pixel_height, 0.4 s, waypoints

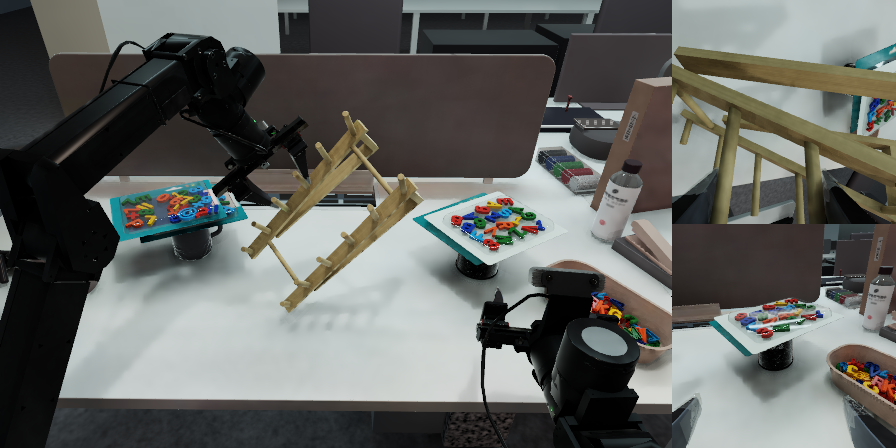R 267 426 461, 11 7 99, 99 3 -11, 88. L -73 351 628, 51 84 18, 78 -54 30, 61. Camera 581, 0 55 84, 100 0 0

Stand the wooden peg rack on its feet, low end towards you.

R533300155 L277203219461463493478
